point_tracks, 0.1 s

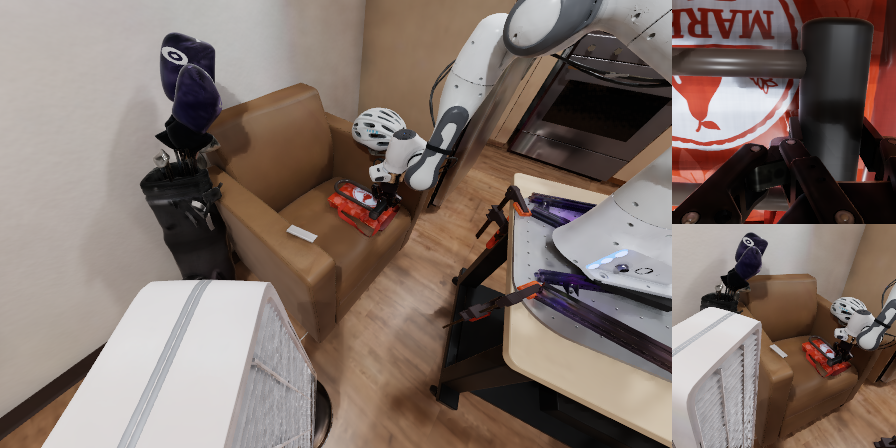R 206 -79 983, -4 61 79, 79 51 -35, 41. Camera 534, 0 -65 -76
0: (388.7, 185.9, 0.888)
1: (376.6, 202.8, 0.994)
2: (388.5, 209.4, 0.972)

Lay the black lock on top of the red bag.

0: (387.1, 187.4, 0.899)
1: (379.0, 205.7, 0.999)
2: (383.0, 208.0, 0.992)
